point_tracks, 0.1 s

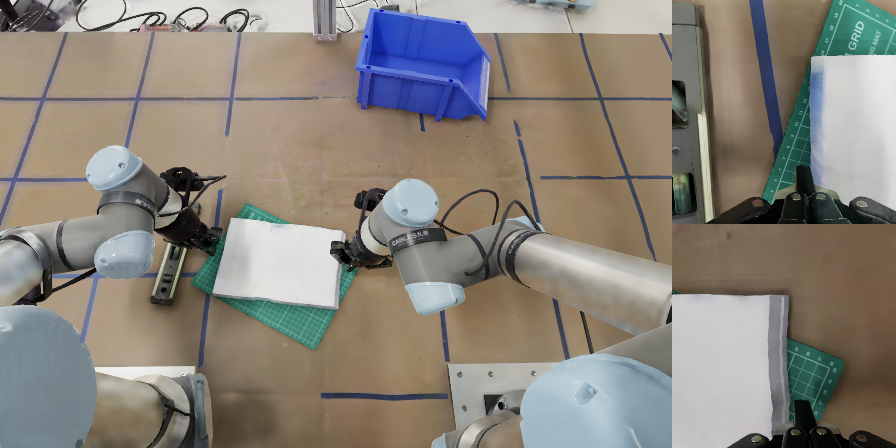R 30 86 933, -27 39 88, 96 21 20, 1. L -260 54 943, 25 45 86, 96 0 -27, 0. Camera 916, 1 -43 -90
0: (370.0, 245.7, 0.827)
1: (345.9, 264.7, 0.931)
2: (355.4, 266.7, 0.935)
10: (180.2, 224.0, 0.840)
11: (215.7, 249.8, 0.940)
12: (207.2, 249.7, 0.946)

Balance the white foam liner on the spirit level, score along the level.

0: (369.9, 246.4, 0.829)
1: (345.8, 265.3, 0.933)
2: (355.5, 267.3, 0.937)
10: (180.3, 224.6, 0.842)
11: (215.7, 250.3, 0.942)
12: (207.1, 250.2, 0.948)
